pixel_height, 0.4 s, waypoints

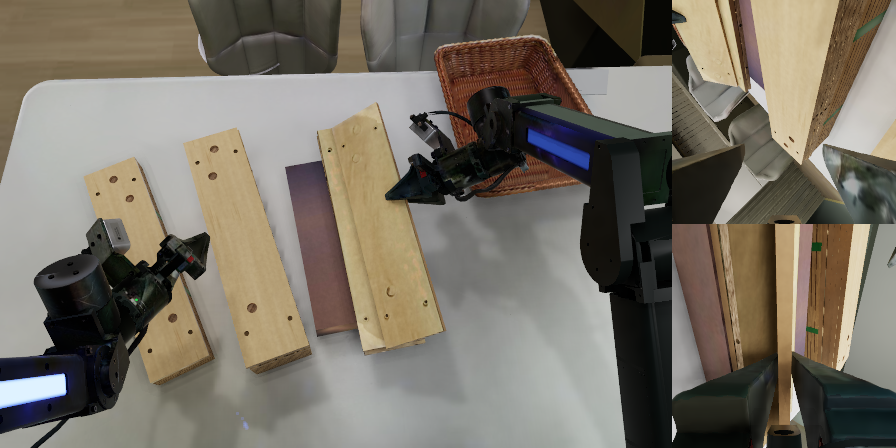R 88 682 335, -81 57 -12, -56 -82 -12, 8. L -198 634 230, 34 55 76, -66 72 -22, 65. Camera 800, 0 92 39, 100 0 0

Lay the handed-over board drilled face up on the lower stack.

R392197123499500499492 L159252209507502484501
